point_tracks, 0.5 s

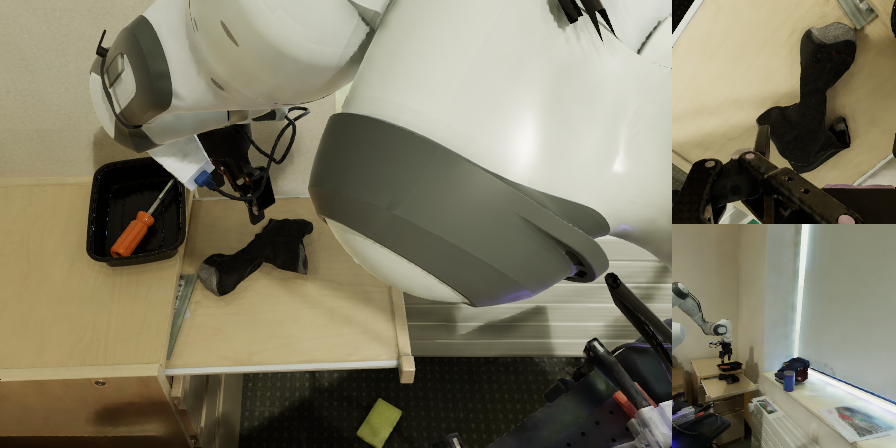R -141 -28 846, 1 67 74, -69 -53 49, 88. Camera 741, 0 -66 -75
0: (224.0, 138.8, 0.757)
1: (260.8, 224.2, 0.820)
2: (214.5, 185.1, 0.873)

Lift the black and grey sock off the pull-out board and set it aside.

0: (225.5, 136.1, 0.761)
1: (260.2, 221.5, 0.825)
2: (216.2, 181.3, 0.878)
